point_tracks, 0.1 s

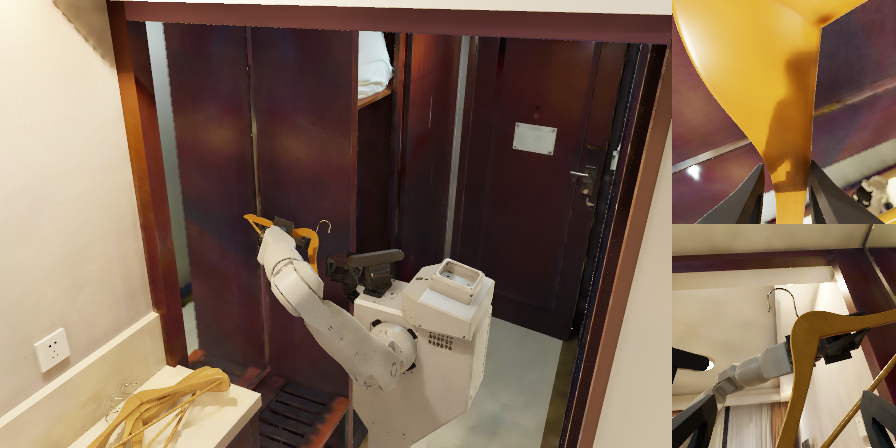R 10 143 2107, -29 -60 -74, -89 -11 44, 88. L -175 21 1987, 13 -14 98, -31 94 17, 27. Base. Head -43 18. Camera 1196, 0 -91 -40
0: (347.9, 279.9, 2.196)
1: (352.0, 264.6, 2.083)
2: (325.9, 260.6, 2.131)
10: (277.7, 235.7, 1.869)
11: (283.7, 236.5, 1.991)
12: (287.7, 223.8, 1.982)
base: (0.000, 0.000, 0.000)
head: (-0.754, 0.313)

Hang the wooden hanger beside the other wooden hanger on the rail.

0: (340.7, 286.5, 2.188)
1: (345.3, 270.7, 2.078)
2: (317.8, 269.1, 2.119)
10: (278.7, 234.9, 1.880)
11: (286.6, 231.8, 1.999)
12: (288.3, 226.5, 1.995)
